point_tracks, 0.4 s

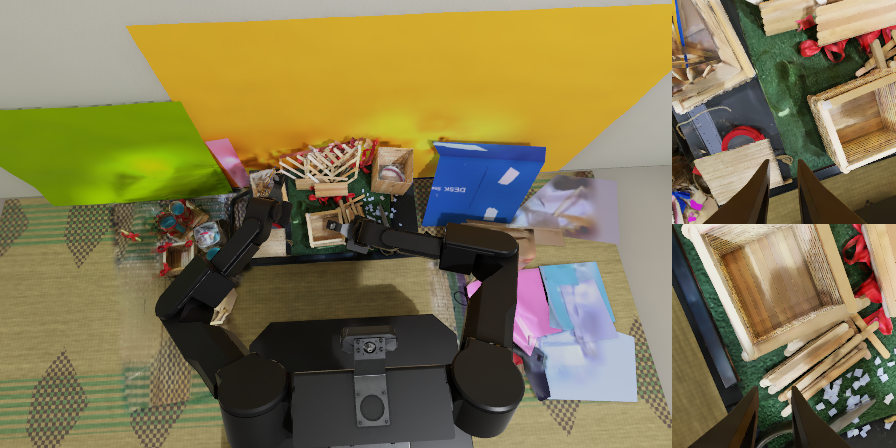R 51 32 1198, -24 2 97, 27 -96 9, 22. L -160 -35 1161, 18 1 98, 96 20 -18, 19. Camera 1240, 0 -35 -94
0: (364.5, 234.3, 1.081)
1: (350.7, 240.7, 1.196)
2: (354.4, 227.8, 1.200)
10: (269.1, 210.4, 1.043)
11: (289.0, 213.5, 1.158)
12: (276.9, 211.0, 1.165)

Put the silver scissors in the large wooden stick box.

0: (375.8, 239.6, 1.086)
1: (358.5, 241.3, 1.200)
2: (364.9, 229.2, 1.203)
10: (287.7, 200.6, 1.062)
11: (302.5, 205.9, 1.178)
12: (291.6, 205.2, 1.183)
